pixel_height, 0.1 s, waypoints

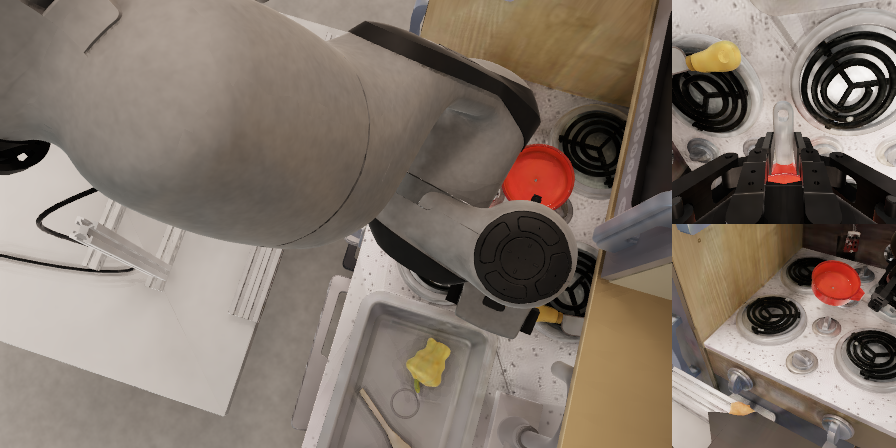R 219 765 150, 25 94 23, -90 14 41, 18. Camera 909, 0 98 22, 100 0 0

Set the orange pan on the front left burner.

R481172156488503518482
